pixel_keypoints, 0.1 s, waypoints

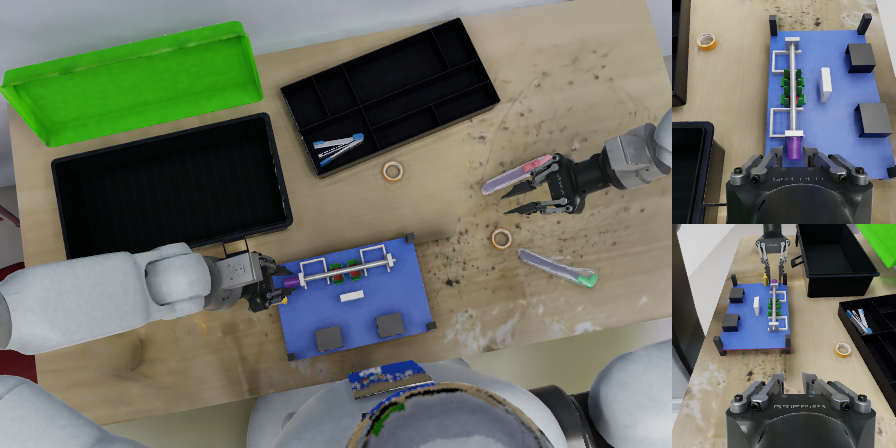R 267 -30 1212, -70 28 66, -19 -96 20, 21. L -75 96 1303, 49 6 87, 22 96 -19, 25. Camera 1343, 0 -20 -98

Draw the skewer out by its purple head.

R740435500674488500668454500 L413586500458603500453568500
